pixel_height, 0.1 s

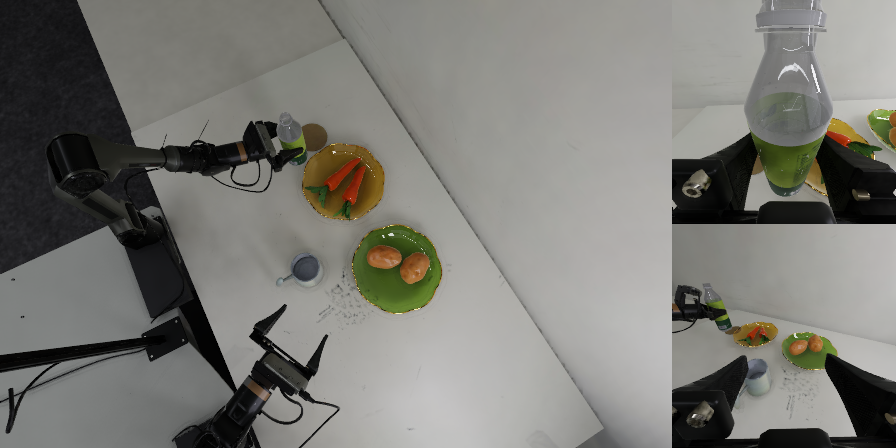R -71 710 -24, 56 25 79, 82 -2 -57, 99. L -113 776 442, 88 27 39, 40 1 -91, 62. Camera 955, 0 96 26, 100 0 0

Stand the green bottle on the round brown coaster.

R303326245500500500501 L298132171499495501459
